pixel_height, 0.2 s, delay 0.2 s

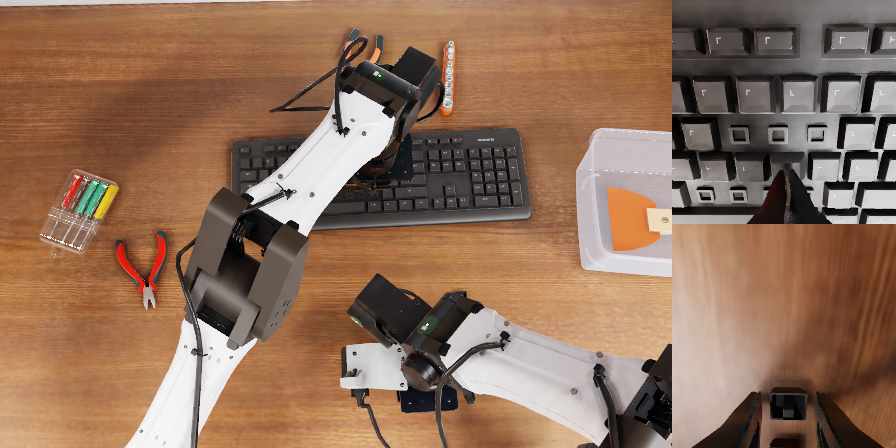R 113 881 129, 1 100 -1, -5 1 100, 27. L 53 864 400, -2 100 6, 100 2 5, 0. Camera 897, 1 93 36, 100 -1 0

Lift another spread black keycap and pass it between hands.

R417378016500500500485 L371170063506500496500
